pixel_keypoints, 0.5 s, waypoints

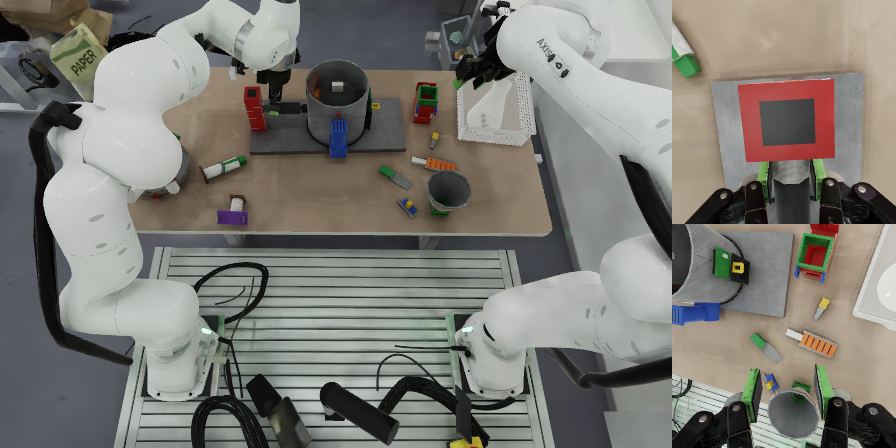R 303 -323 939, -31 19 93, 94 -10 33, 46. L -176 -336 1159, -20 43 88, -3 -90 43, 33. Camera 1009, 2 -42 -91

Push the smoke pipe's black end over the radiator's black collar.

R666247500619291501641292499 L445278502442321496442329508
